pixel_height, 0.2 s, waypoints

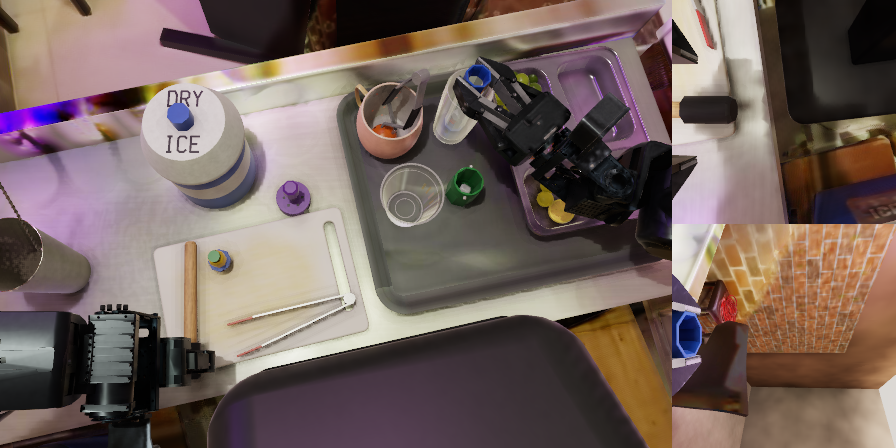R 176 646 336, -70 0 72, 72 1 70, 31. L -207 734 -20, 0 100 -3, -100 0 -6, 67. Camera 821, 0 98 22, 100 0 0

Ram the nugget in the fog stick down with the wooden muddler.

R473079176500500500484 L181364072499500500494
